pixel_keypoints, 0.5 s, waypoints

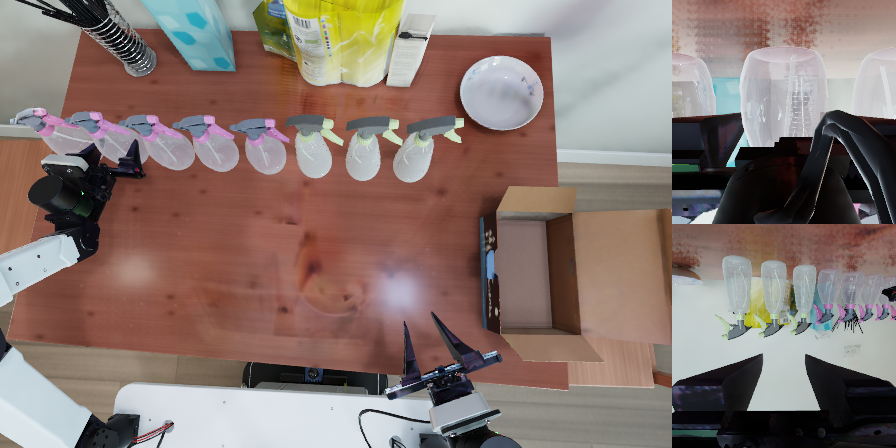R 130 154 504, -31 -87 39, -94 33 -1, 43. L -482 -179 726, 11 -90 42, -99 -10 6, 76. Camera 713, -6 -19 -98

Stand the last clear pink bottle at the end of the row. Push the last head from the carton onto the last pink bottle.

R619775500604638500564660500 L262449500262377502308384500
